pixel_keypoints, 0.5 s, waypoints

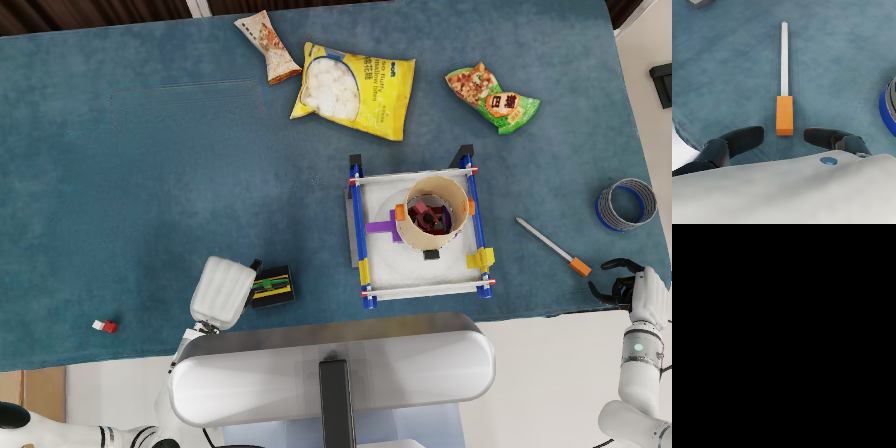R 498 99 1093, -57 -32 76, 65 -74 17, 33, tips 1 98 121, -13 127 147, -18 69 92, -34 75 80, -50 77 69. L -144 102 1003, 36 -1 93, 34 -93 -14, 29, tips -1 97 119, 17 124 146, 21 69 88, 37 74 78, 53 78 69. Camera 1119, 0 -23 -97

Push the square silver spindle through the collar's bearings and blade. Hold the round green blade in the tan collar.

R822618501753592501767564500t500500500i500500500 L362591522418569507418606498m500500500
